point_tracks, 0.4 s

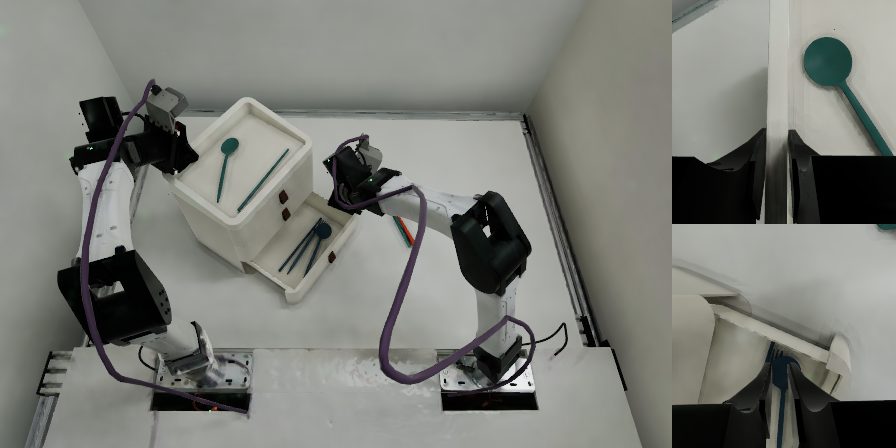R 6 -55 1027, -15 -15 98, 91 37 20, 11. L -308 -152 887, 47 -35 81, 83 48 -28, 16. Camera 964, 2 -50 -87
0: (347.2, 206.7, 0.910)
1: (332.9, 198.9, 1.024)
2: (344.2, 203.7, 1.030)
10: (141.6, 165.8, 0.790)
11: (196.1, 155.8, 0.882)
12: (183.7, 148.4, 0.892)

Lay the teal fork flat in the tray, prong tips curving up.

0: (370.3, 209.2, 0.938)
1: (349.4, 190.7, 1.040)
2: (360.8, 191.4, 1.048)
10: (141.6, 165.7, 0.790)
11: (193.3, 154.1, 0.884)
12: (186.4, 150.0, 0.889)
